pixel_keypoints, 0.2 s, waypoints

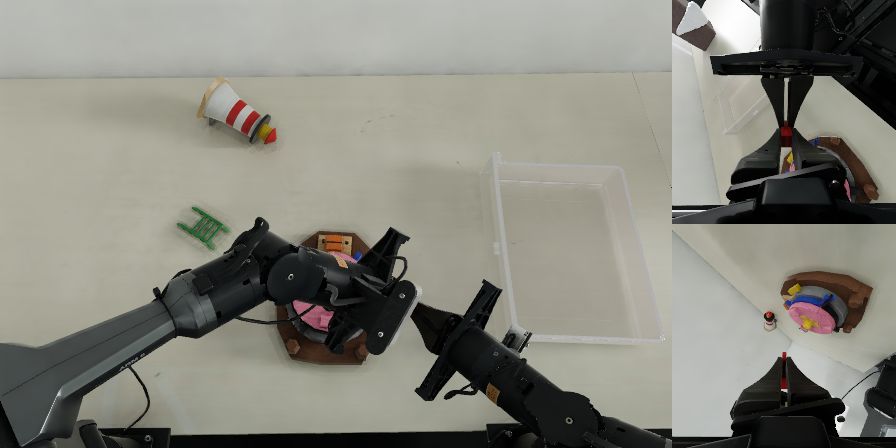R 107 111 658, -60 -45 66, -49 86 14, 4. L 81 99 644, 66 26 71, -49 86 13, 11. Camera 834, 0 -42 -91

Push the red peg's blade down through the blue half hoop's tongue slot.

R655713500588609499575643501 L503592500559626499567606501
